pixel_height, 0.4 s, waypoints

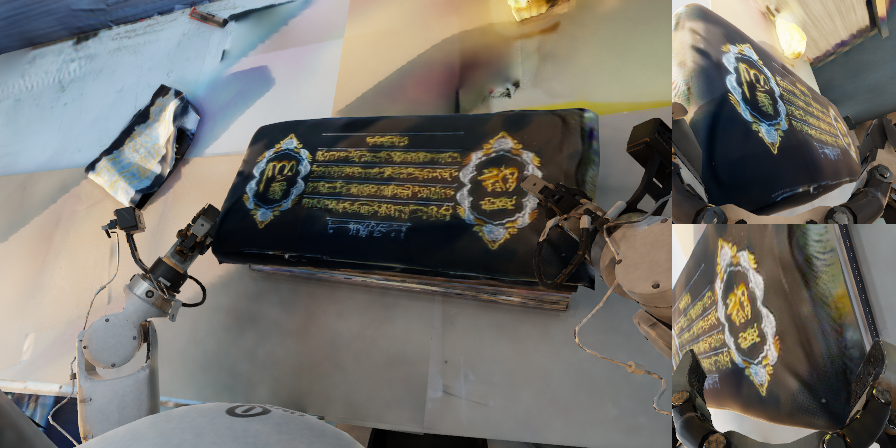R 100 592 253, -22 72 66, 61 63 -48, 120. L -407 563 319, 57 6 82, 53 -79 -30, 120. Camera 754, -30 86 40, 94 33 0

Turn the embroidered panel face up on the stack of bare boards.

R546217147501495496500 L229212177494503501500
